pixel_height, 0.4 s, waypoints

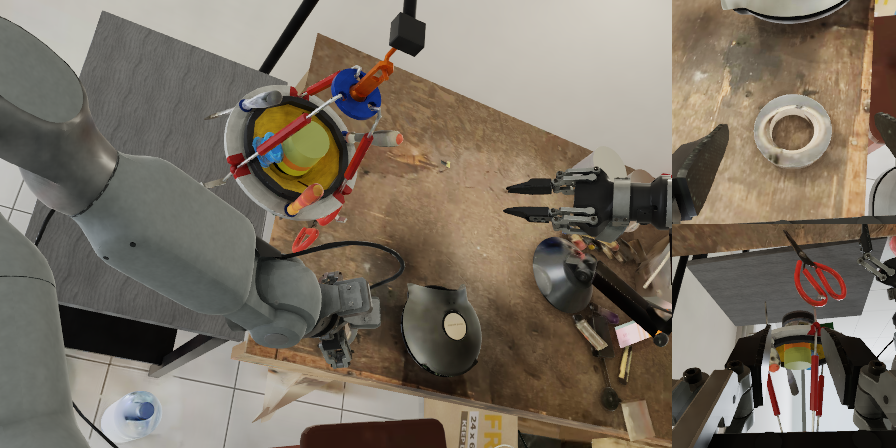R 562 583 329, -64 74 18, -28 0 -96, 35. L 440 847 195, 65 75 11, 13 4 -99, 89. Camera 926, 42 84 35, 90 -44 0

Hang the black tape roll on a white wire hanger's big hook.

R513200343500500500501 L341321056496493502501
